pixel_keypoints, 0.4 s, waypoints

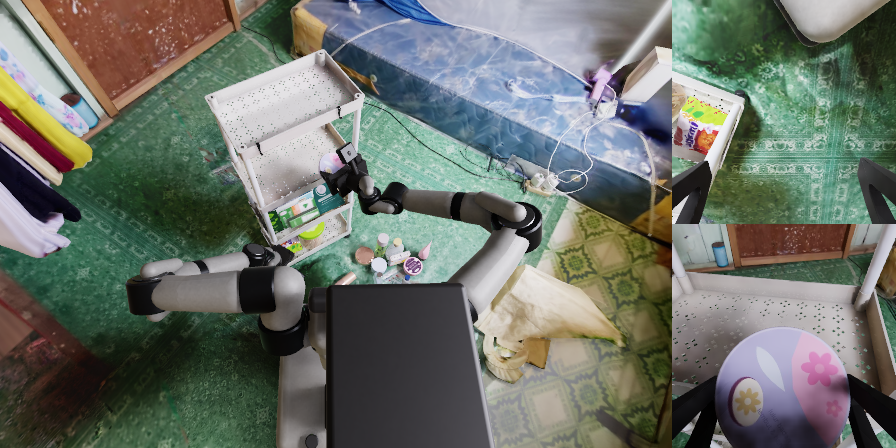R -8 -162 1030, -62 -46 63, 75 -59 30, 76. L -198 158 1196, -3 45 89, -55 74 -39, 89. Camera 1494, 0 -46 -89

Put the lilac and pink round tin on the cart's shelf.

R490395553462386566477373553 L436552500
